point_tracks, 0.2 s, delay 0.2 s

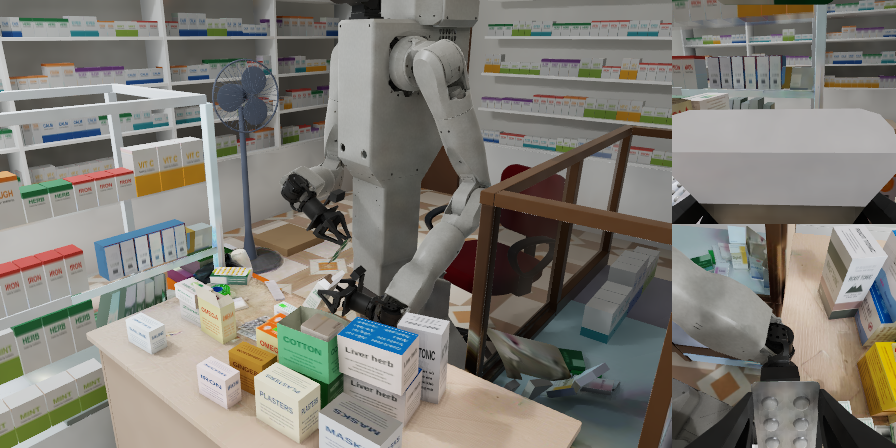R 21 43 1449, 68 69 -25, -56 27 -78, 40. L -25 189 1533, -84 -34 42, 52 -30 80, 69. Base. Head 0 66. Camera 813, 0 -94 -34
0: (314.7, 210.0, 1.480)
1: (349.3, 236.2, 1.473)
2: (337.4, 242.5, 1.426)
10: (362.7, 304.2, 1.483)
11: (335.3, 282.0, 1.568)
12: (319.4, 293.9, 1.497)
base: (0.000, 0.000, 0.000)
head: (0.001, 1.155)

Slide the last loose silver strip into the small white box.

0: (315.3, 214.2, 1.481)
1: (349.5, 240.3, 1.472)
2: (338.7, 246.1, 1.429)
10: (362.6, 304.2, 1.483)
11: (335.0, 282.2, 1.567)
12: (319.6, 293.7, 1.498)
head: (0.000, 1.156)
